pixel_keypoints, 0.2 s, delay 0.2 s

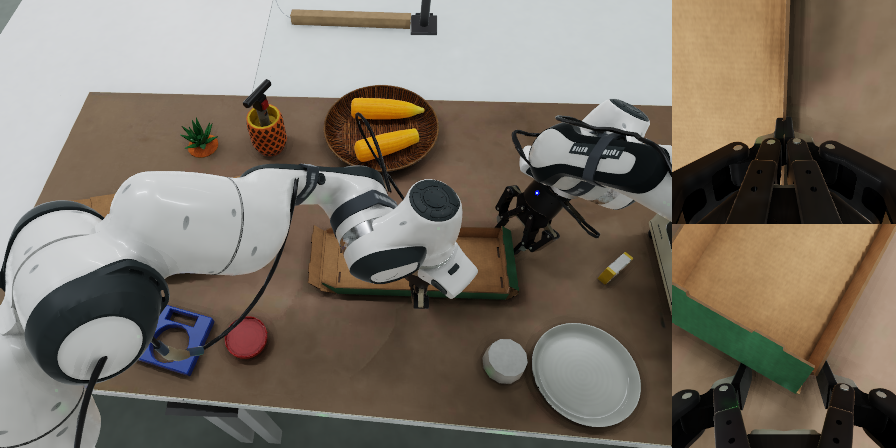R 356 34 1044, -33 65 69, -43 -75 50, 58. L 158 129 981, 7 47 88, -3 88 -47, 3. Camera 949, -6 -52 -85

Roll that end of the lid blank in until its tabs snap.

R694456493674543478658507492 L581567514577608514576596511
